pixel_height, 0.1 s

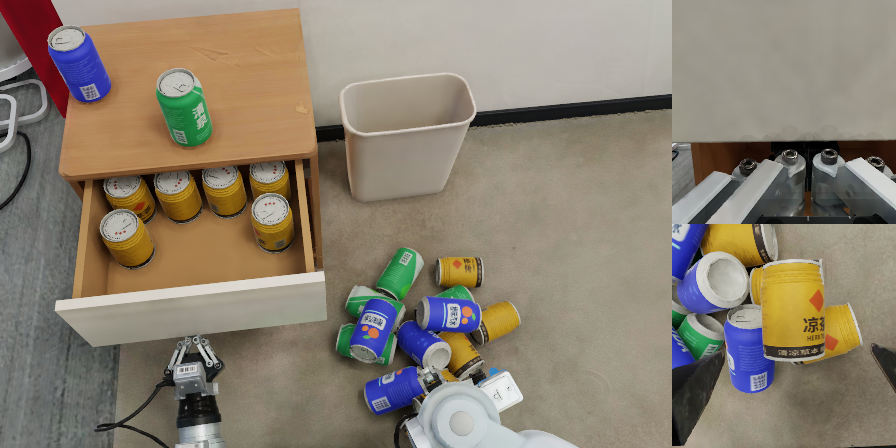R 179 1007 241, 11 95 28, 45 20 -87, 94. L -239 915 385, -14 -24 96, 99 0 15, 0. Camera 1193, 0 86 51, 100 0 0

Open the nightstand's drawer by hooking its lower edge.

R444408178500500501494 L194307274497501501500
